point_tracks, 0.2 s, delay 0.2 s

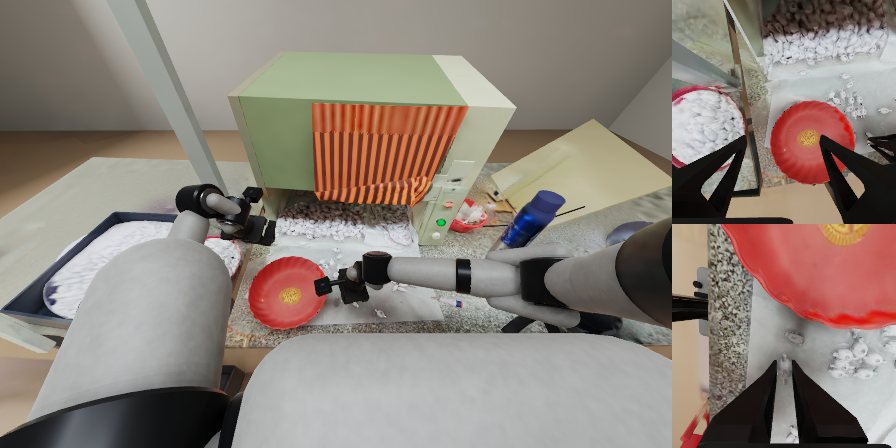R 32 229 684, -19 71 68, -21 -70 68, 18. L -222 35 636, 7 33 94, 99 12 -12, 89. Base. Camera 698, 0 -70 -72
0: (356.3, 277.3, 0.603)
1: (348.1, 304.7, 0.672)
2: (345.0, 293.2, 0.697)
10: (236.9, 222.4, 0.523)
11: (276.0, 239.0, 0.629)
12: (239.7, 234.1, 0.642)
base: (0.000, 0.000, 0.000)

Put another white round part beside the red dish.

0: (348.7, 284.8, 0.593)
1: (340.4, 310.8, 0.663)
2: (338.3, 301.0, 0.684)
10: (236.9, 222.5, 0.523)
11: (276.1, 239.0, 0.629)
12: (239.7, 234.1, 0.643)
base: (0.000, 0.000, -0.001)
